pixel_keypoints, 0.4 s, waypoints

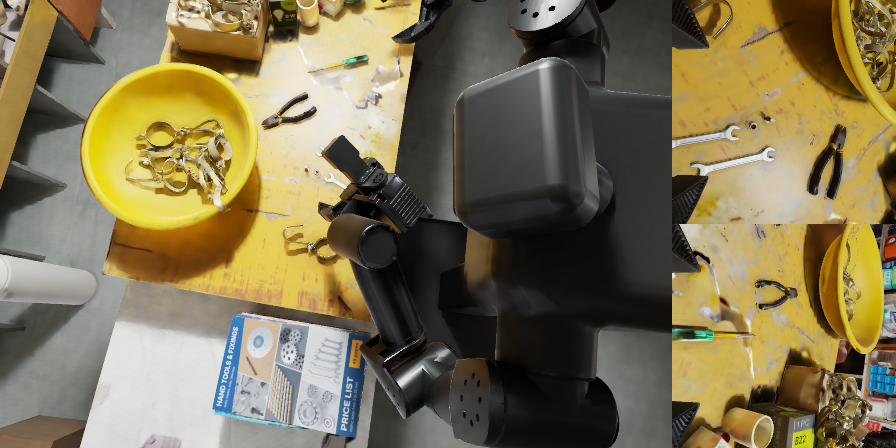R 105 -461 1035, -80 32 51, -26 -95 20, 103. L 2 -79 963, -39 -15 91, 65 -75 16, 103. Camera 1047, 0 -21 -98

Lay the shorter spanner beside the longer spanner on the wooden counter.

done
